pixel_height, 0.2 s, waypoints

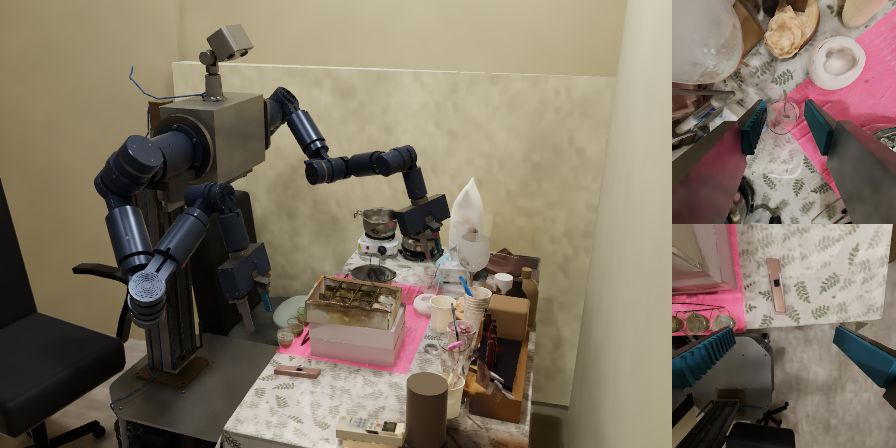R -184 747 1404, 24 97 -8, -34 1 -94, 92. L 293 755 1819, 28 95 -12, -83 18 -54, 36. Camera 900, 0 34 94, 100 0 0

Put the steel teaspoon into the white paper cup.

R259316153 L435257133498501498498
